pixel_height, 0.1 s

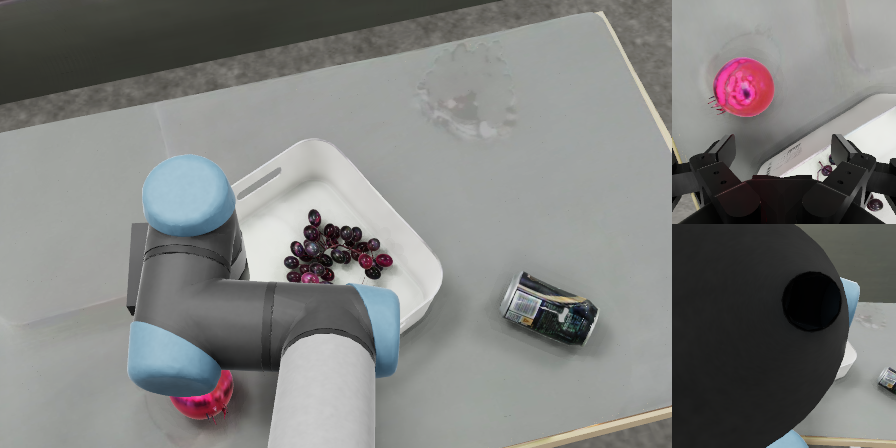R -126 918 358, 0 100 0, -5 0 100, 85. Camera 1050, 0 89 46, 100 0 0

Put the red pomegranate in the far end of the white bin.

R214333130500509500501
